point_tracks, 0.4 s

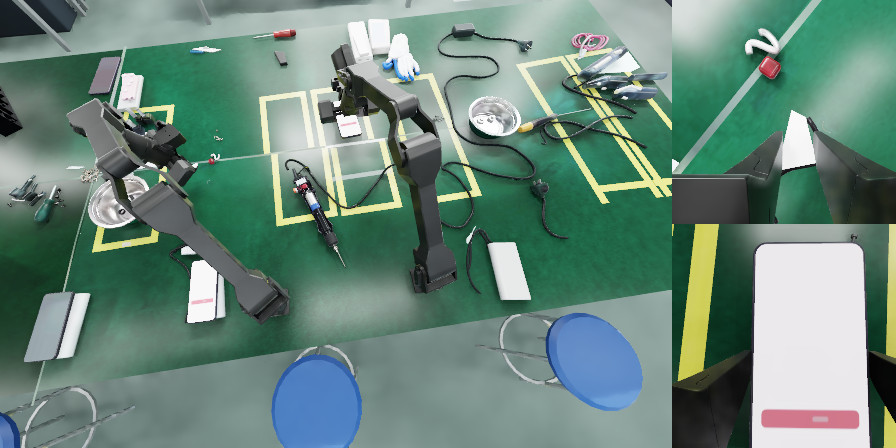R 34 -363 785, -9 -9 99, 98 -21 7, 68. L -444 -175 704, 26 8 96, 71 66 -25, 16. Camera 659, -1 -34 -94
0: (351.3, 101.1, 0.666)
1: (333.3, 118.9, 0.782)
2: (358.5, 114.2, 0.788)
10: (148.6, 151.0, 0.589)
11: (192.8, 169.9, 0.700)
12: (186.2, 162.8, 0.709)

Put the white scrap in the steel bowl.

0: (347.8, 108.7, 0.697)
1: (335.6, 123.7, 0.814)
2: (350.5, 121.0, 0.818)
10: (148.5, 150.9, 0.588)
11: (192.0, 169.1, 0.700)
12: (186.8, 163.5, 0.707)
